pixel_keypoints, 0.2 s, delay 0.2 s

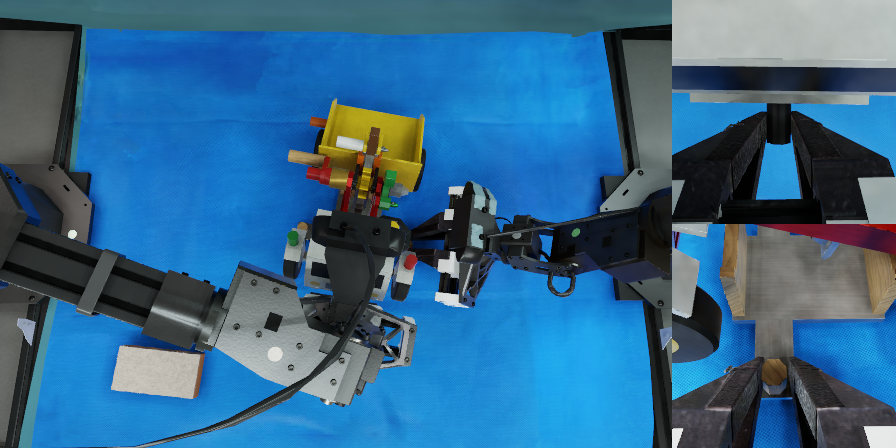R 101 30 640, -80 0 60, 18 -96 23, 13. L 3 112 549, 0 3 100, 98 17 -1, 13. Camera 657, 1 -23 -97

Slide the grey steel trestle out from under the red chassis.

R657536500571542502572522497 L505672484513640487497635487
